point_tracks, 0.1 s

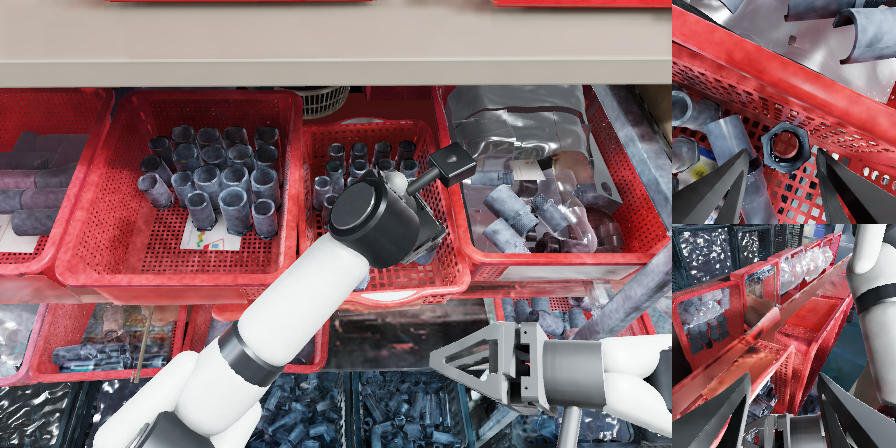R 114 141 471, -85 10 52, -50 -43 -75, 49. L 116 11 644, 50 27 82, 45 72 -52, 50. Camera 600, 1 -58 -81
0: (585.8, 374.5, 0.408)
1: (460.9, 372.7, 0.496)
2: (438.4, 358.9, 0.445)
10: (384.2, 204.8, 0.545)
11: (435.4, 251.2, 0.626)
12: (407.3, 213.7, 0.662)

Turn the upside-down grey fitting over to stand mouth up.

0: (585.9, 374.5, 0.409)
1: (461.0, 372.7, 0.497)
2: (438.4, 358.6, 0.444)
10: (388.3, 209.1, 0.553)
11: (438.6, 255.1, 0.633)
12: (410.5, 217.0, 0.670)
